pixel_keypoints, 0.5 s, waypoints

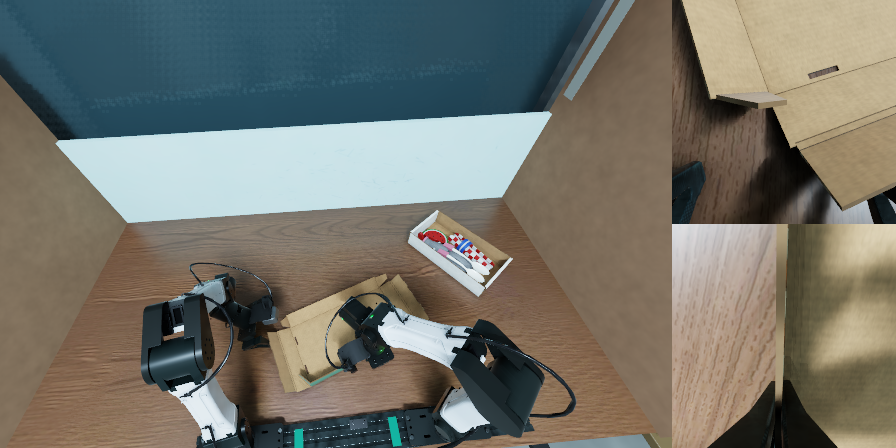R 101 366 792, 2 62 78, -42 -70 57, 2. L -199 321 845, 62 54 57, 8 68 -73, 92. Camera 872, -2 -65 -76

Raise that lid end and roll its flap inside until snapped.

R537670497534692502532685496 L425606544443668517455617531
